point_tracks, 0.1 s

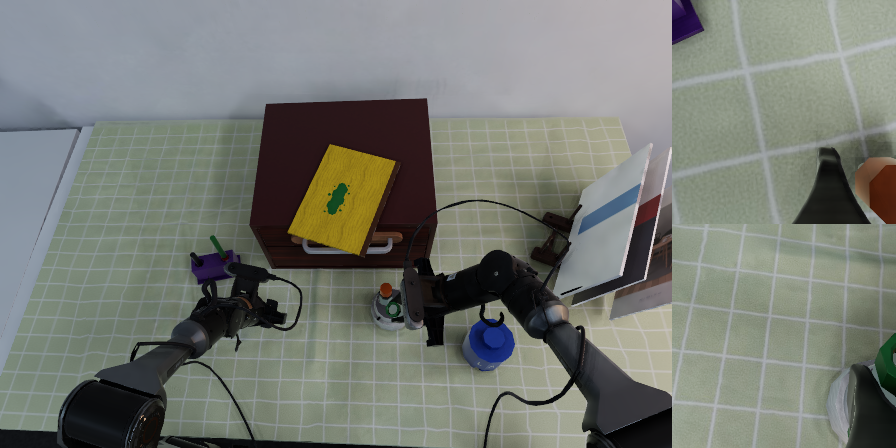R 108 150 800, -57 36 74, -7 -92 39, 24. L -154 172 963, 18 9 98, 96 20 -20, 43. Camera 945, -8 -48 -88
0: (450.6, 293.7, 0.711)
1: (400.0, 323.4, 0.791)
2: (396.9, 298.3, 0.808)
10: (240.2, 312.4, 0.845)
11: (276.6, 310.1, 0.956)
12: (248.3, 303.1, 0.969)

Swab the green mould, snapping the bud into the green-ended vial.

0: (450.6, 293.7, 0.711)
1: (399.1, 316.4, 0.796)
2: (397.6, 305.0, 0.804)
10: (232.8, 305.8, 0.818)
11: (271.0, 303.8, 0.929)
12: (241.3, 297.2, 0.941)
